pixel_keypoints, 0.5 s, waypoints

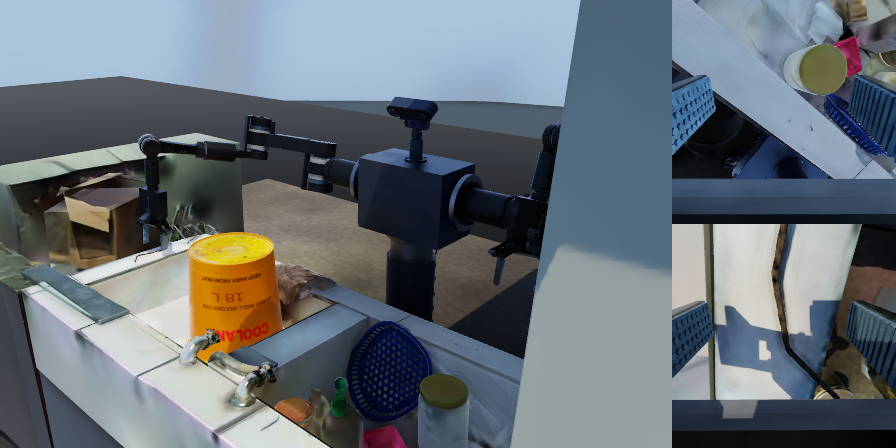R -624 78 2088, -6 94 33, -83 -23 51, 84. L 407 146 1372, -20 97 15, -98 -20 -4, 84. Base. Camera 818, 0 -94 -34

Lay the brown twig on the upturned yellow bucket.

R319485501326537508315531494 L691520500 B500500500
